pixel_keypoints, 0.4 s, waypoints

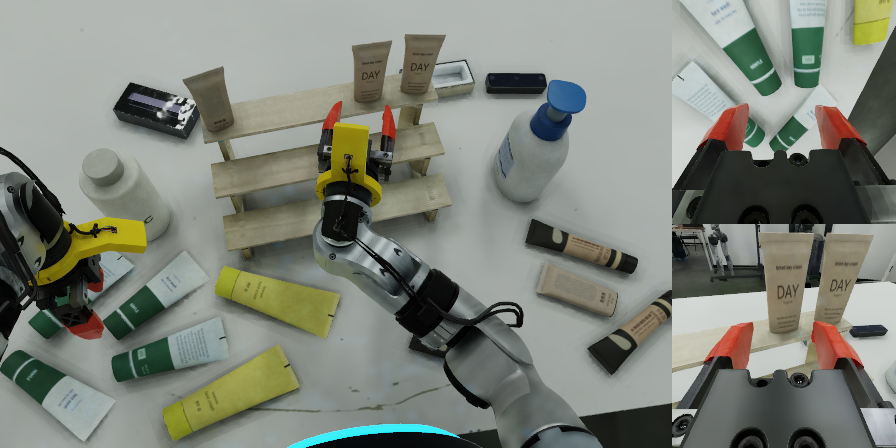R 29 -129 594, 15 -88 46, 99 12 -9, 48. L -261 91 561, 7 62 78, 30 73 -61, 56. Camera 639, 0 -41 -91

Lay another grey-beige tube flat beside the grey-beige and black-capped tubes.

R502459503494317494555333494 L204527500262667503261586498
